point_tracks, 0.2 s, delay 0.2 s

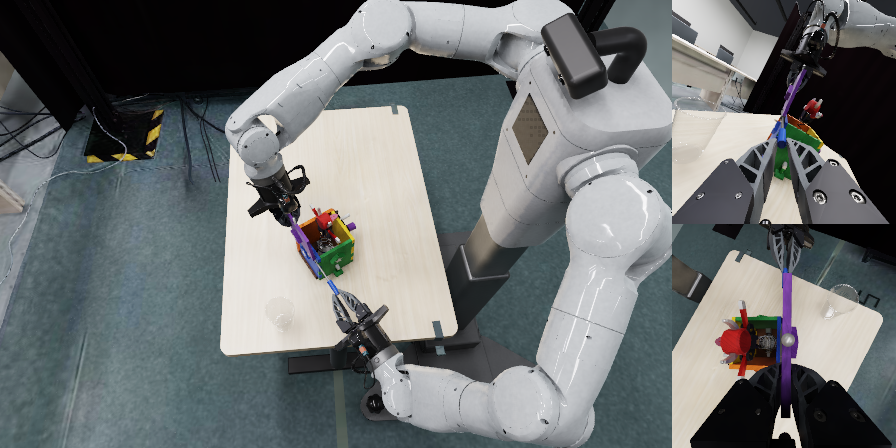R -107 -9 1007, 23 63 74, -84 52 -18, 7. L 8 166 993, -54 -73 42, 73 -66 -19, 10. Camera 1071, 0 -50 -86
0: (273.4, 184.5, 0.918)
1: (295.6, 217.2, 1.009)
2: (285.8, 223.1, 1.004)
10: (369.1, 339.2, 0.942)
11: (344.0, 291.6, 0.990)
12: (334.5, 299.8, 0.996)

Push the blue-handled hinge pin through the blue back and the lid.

0: (273.2, 184.3, 0.918)
1: (294.2, 217.9, 1.008)
2: (286.9, 222.2, 1.005)
10: (366.5, 335.8, 0.945)
11: (340.2, 289.8, 0.993)
12: (333.9, 295.2, 0.997)
